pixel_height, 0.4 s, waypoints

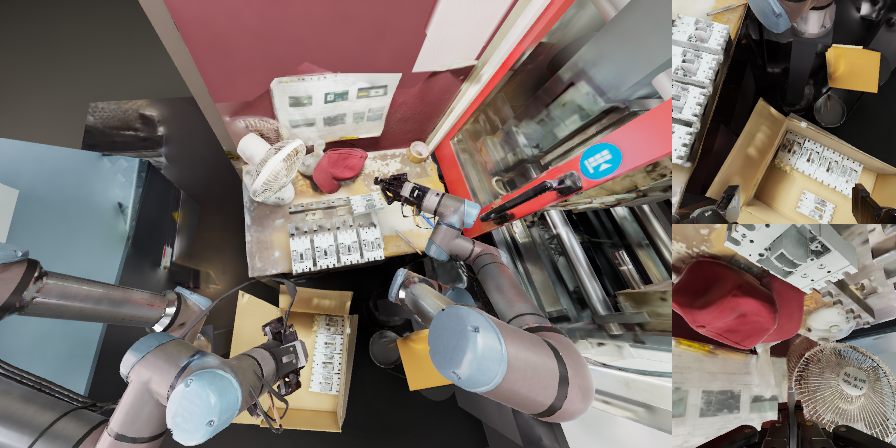R 206 719 410, -78 34 52, -55 0 -83, 6. L -46 662 -93, 31 95 9, 34 -3 -94, 88. Camera 974, 8 94 33, 100 -8 0

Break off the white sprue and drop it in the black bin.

R378182255500500500495 L266352293504499497500
